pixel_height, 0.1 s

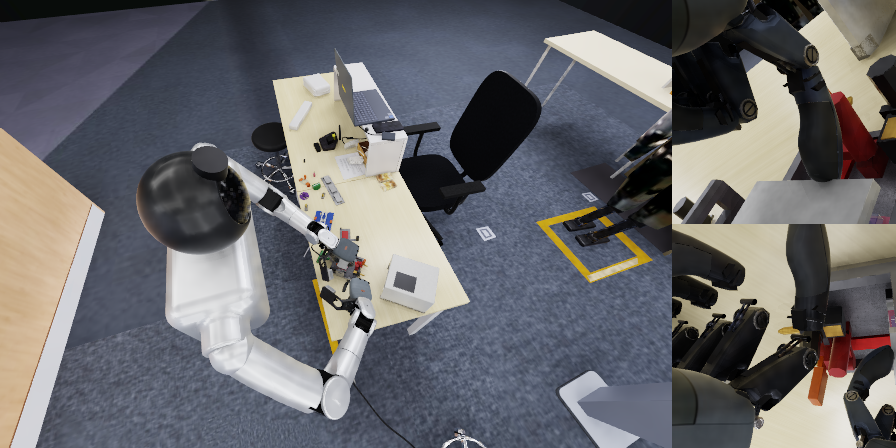R 34 1010 334, -34 94 2, 6 0 100, 36, tips 22 90 50, 6 151 132, -22 87 78, -43 102 82, -63 120 75. L 37 1031 486, 6 99 13, -94 1 34, 40, tips 20 -58 59, 15 -142 139, -18 -101 59, -38 -117 63, -56 -130 67. Camera 1081, 0 83 56, 100 0 0

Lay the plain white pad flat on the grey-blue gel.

R344296071500500500504t500500500i500499500 L343264047500500500460t500500499i500500500
